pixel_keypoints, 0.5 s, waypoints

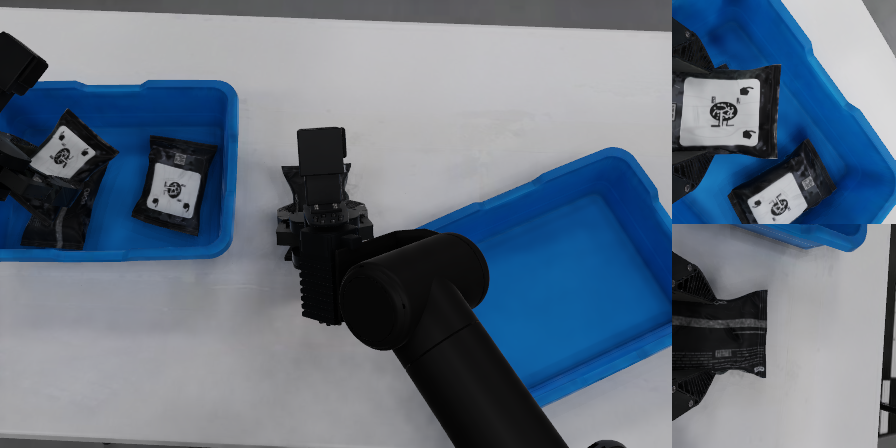R -19 -15 954, -6 -23 97, 100 -7 4, 55. L -339 -61 928, 21 5 98, 78 59 -20, 67. Camera 908, 0 -39 -92

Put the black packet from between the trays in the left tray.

R488527519471493518498489516 L163420521238455523211423514
